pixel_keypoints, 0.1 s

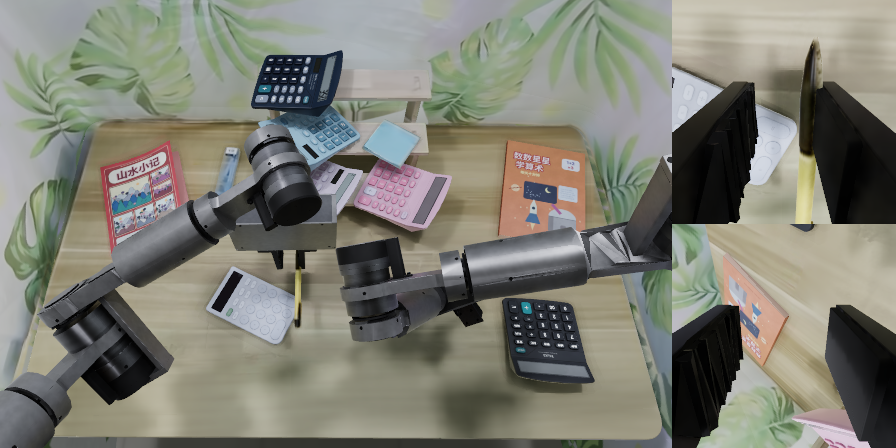R 210 77 705, 58 -8 81, -72 40 56, 42. L -72 54 754, -1 45 89, 100 -2 2, 26. Camera 779, 1 -46 -89

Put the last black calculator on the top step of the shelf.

R616635499669597492640628487 L449500500470550500439551500
